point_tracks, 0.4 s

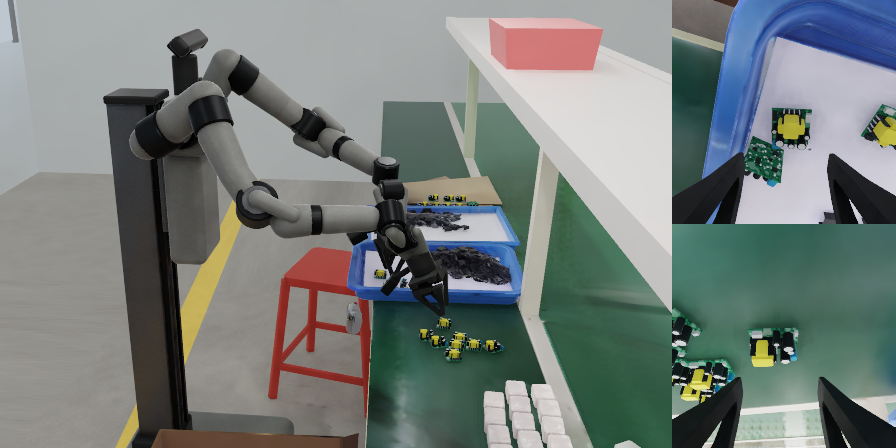R 239 185 1762, 45 88 18, 29 -33 90, 48. L 133 109 1912, -2 95 31, -22 -31 93, 52. Camera 827, 0 -94 -34
0: (419.1, 259.9, 1.741)
1: (439.6, 312.7, 1.732)
2: (444.5, 299.8, 1.793)
10: (392.9, 222.0, 1.875)
11: (386.5, 263.5, 1.945)
12: (394.8, 274.2, 1.879)

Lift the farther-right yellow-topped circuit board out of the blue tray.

0: (416.9, 251.0, 1.721)
1: (437.4, 305.1, 1.707)
2: (443.0, 291.3, 1.776)
10: (392.9, 224.1, 1.875)
11: (387.3, 265.0, 1.948)
12: (395.4, 276.1, 1.882)
